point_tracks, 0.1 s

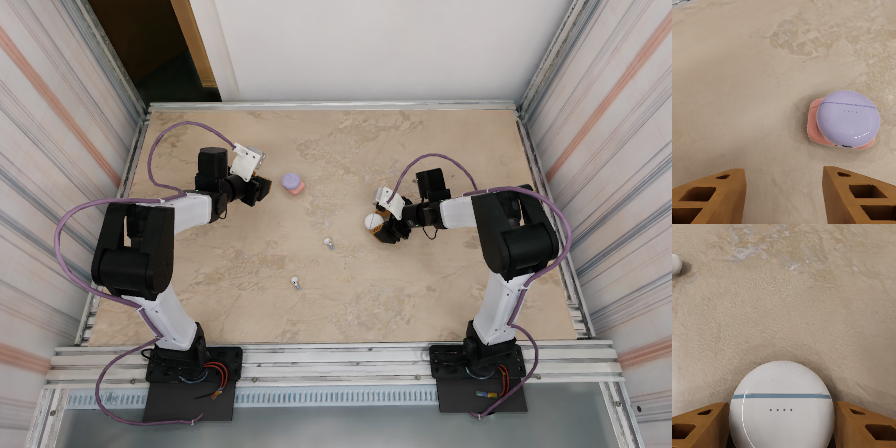R 106 -4 1060, -73 13 67, 28 -83 47, 49. L -196 -115 1050, 40 -30 86, 86 45 -25, 35. Camera 939, 0 -49 -87
0: (417.9, 215.8, 0.980)
1: (374.1, 233.8, 1.044)
2: (380.5, 211.3, 1.076)
10: (229.1, 189.5, 0.946)
11: (267.7, 183.4, 1.043)
12: (250.1, 174.2, 1.056)

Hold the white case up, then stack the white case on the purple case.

0: (418.0, 215.7, 0.980)
1: (376.1, 226.8, 1.054)
2: (378.7, 217.8, 1.067)
10: (232.3, 189.0, 0.935)
11: (266.6, 184.8, 1.038)
12: (258.9, 183.8, 1.047)
